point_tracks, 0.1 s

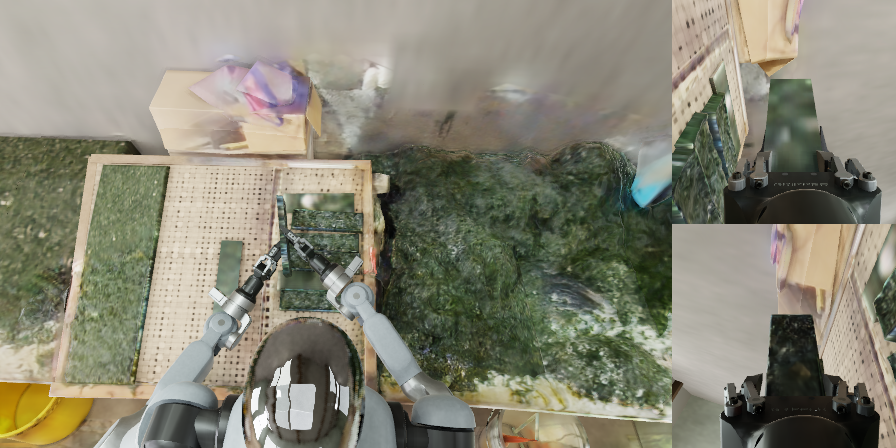R -152 21 1215, -73 -65 21, 2 29 96, 67. L -156 57 1205, 54 -81 24, -2 -29 -96, 50. Camera 1269, 2 -57 -82
0: (313.6, 258.3, 1.189)
1: (282.1, 226.9, 1.173)
2: (286.2, 235.0, 1.256)
10: (258.4, 278.1, 1.177)
11: (280.8, 240.6, 1.172)
12: (284.3, 246.6, 1.238)

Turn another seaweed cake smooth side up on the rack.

0: (317.2, 259.3, 1.188)
1: (285.7, 227.6, 1.170)
2: (289.7, 236.2, 1.258)
10: (256.6, 278.2, 1.176)
11: (279.4, 241.3, 1.178)
12: (282.2, 246.0, 1.231)
